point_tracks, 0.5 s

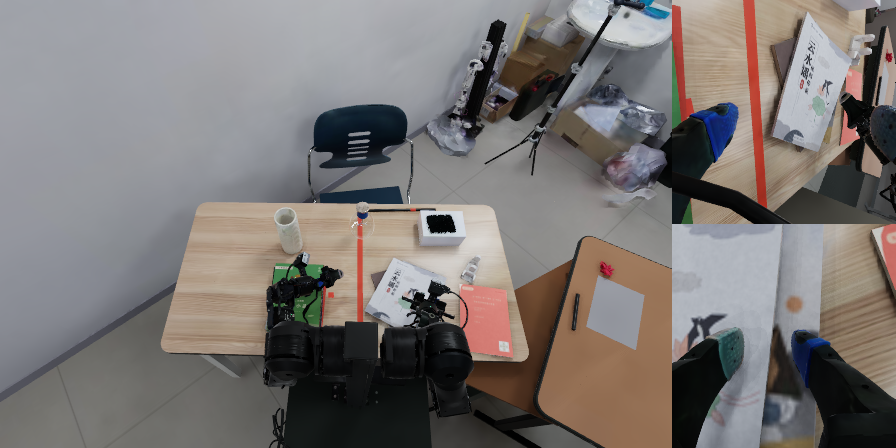R 307 244 1215, 25 -18 95, 92 34 -17, 30. L -10 171 1162, 75 -11 66, 58 -37 -72, 86. Camera 1218, -2 -53 -85
0: (428.0, 312.2, 1.101)
1: (421.0, 294.5, 1.219)
2: (435.7, 300.3, 1.210)
10: (302.5, 285.8, 1.083)
11: (342.9, 273.1, 1.124)
12: (323.6, 281.8, 1.201)

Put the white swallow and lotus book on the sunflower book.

0: (425.7, 313.0, 1.111)
1: (419.1, 295.2, 1.230)
2: (433.5, 300.8, 1.221)
10: (320.3, 280.4, 1.094)
11: (361.5, 270.0, 1.122)
12: (343.4, 279.7, 1.203)
